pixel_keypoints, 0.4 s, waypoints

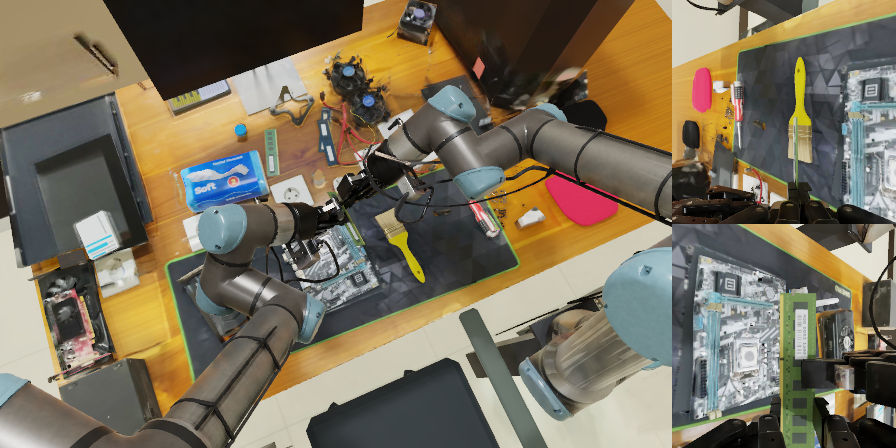R 13 -44 988, -64 52 57, -63 6 -77, 29. L 12 -11 973, 64 -6 77, -63 53 56, 3. Camera 1082, 0 -33 -95

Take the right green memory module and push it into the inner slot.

R545418500515468506496469493 L466497499503496498508489501
